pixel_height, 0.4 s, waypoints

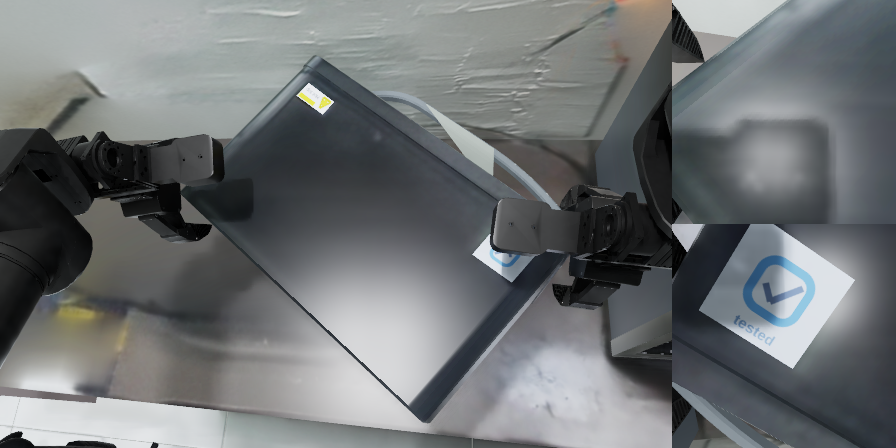R 160 672 199, -12 97 23, 16 -21 96, 83. L -309 671 305, 16 96 24, 4 23 -97, 84. Camera 883, -17 92 35, 98 18 0

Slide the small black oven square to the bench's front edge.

R551243209501507503499 L218209198494507501499
